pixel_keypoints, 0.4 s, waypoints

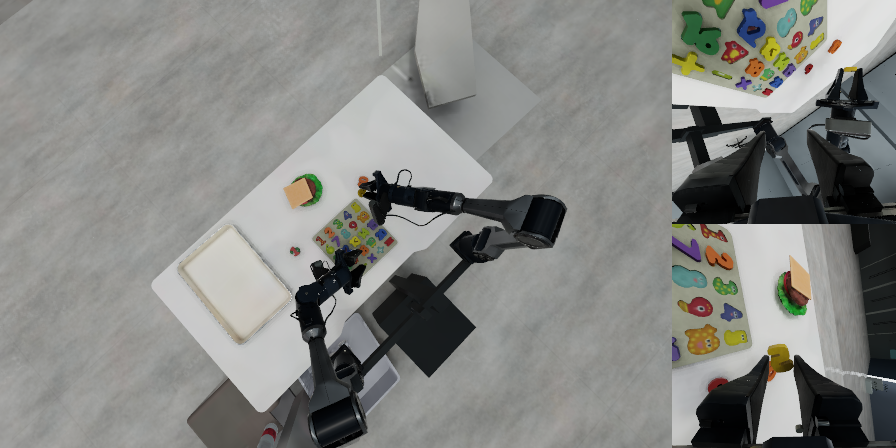R 98 -112 856, -67 -20 72, -36 -76 -55, 28. L 73 111 781, 69 -41 60, -21 -90 -37, 51. Camera 943, 0 -12 -99

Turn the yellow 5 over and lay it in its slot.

R563466480529468461525459456 L508597478530539451543571448
